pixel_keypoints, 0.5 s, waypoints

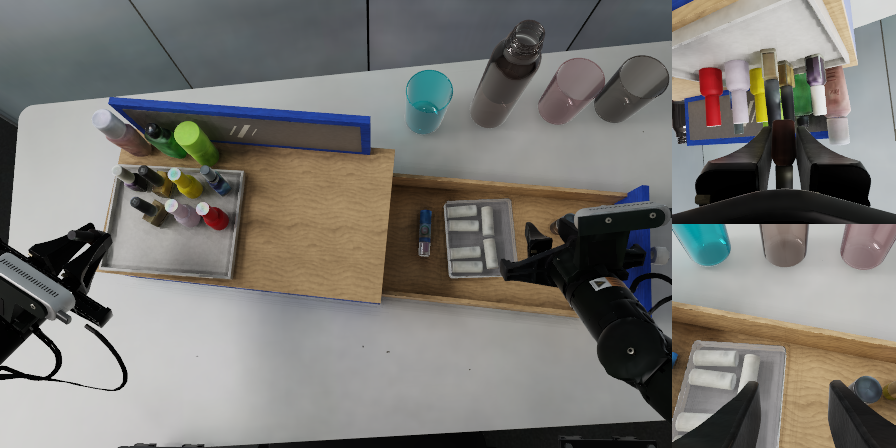R 280 9 644, -3 -51 86, 99 -11 -3, 37. L -300 19 604, 46 -68 57, -86 -51 8, 18. Camera 780, -7 -22 -97

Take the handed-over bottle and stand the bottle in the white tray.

R765585555719496544764509539 L211568594276472597294489594
